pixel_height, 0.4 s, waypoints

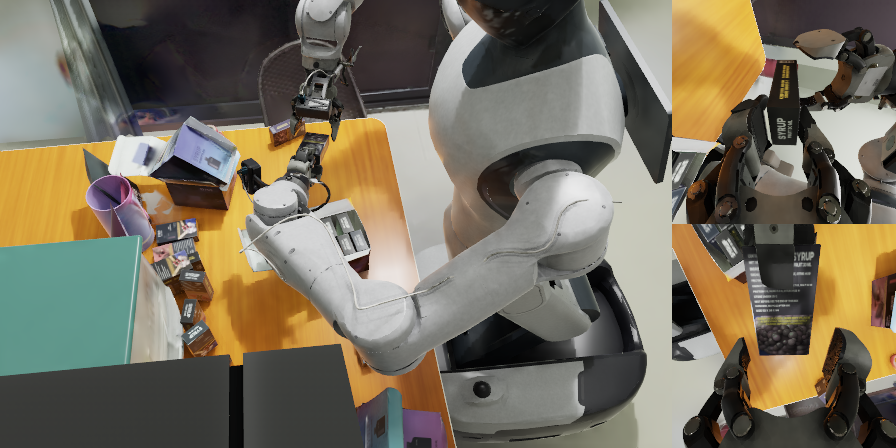R -56 945 835, -10 86 -51, -98 1 20, 81. L -64 933 768, 20 39 90, 5 -92 39, 27. Camera 1155, -1 84 54, 100 1 0

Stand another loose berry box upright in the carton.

R315113240493509506480 L316167217492521513473
